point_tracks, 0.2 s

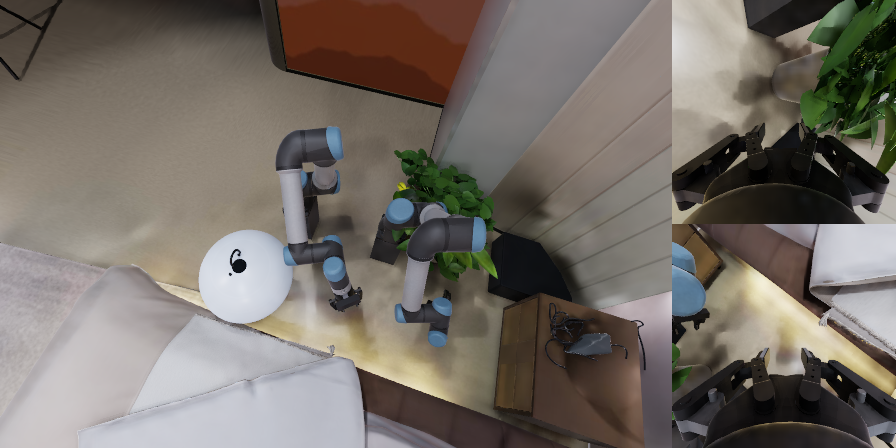R 55 335 1378, 22 64 73, -92 38 -5, 50. L 510 348 1603, 36 -41 84, 27 -82 -51, 55. Camera 1629, 0 -42 -91
0: (343.5, 291.4, 1.290)
1: (357.4, 302.6, 1.380)
2: (341.7, 309.3, 1.376)
10: (441.0, 313.0, 1.501)
11: (446.8, 291.5, 1.583)
12: (440.0, 302.7, 1.622)

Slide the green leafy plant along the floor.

0: (343.6, 291.4, 1.290)
1: (357.4, 302.6, 1.380)
2: (341.7, 309.3, 1.376)
10: (449.8, 288.9, 1.488)
11: (448.1, 273.8, 1.599)
12: (442.2, 288.0, 1.612)
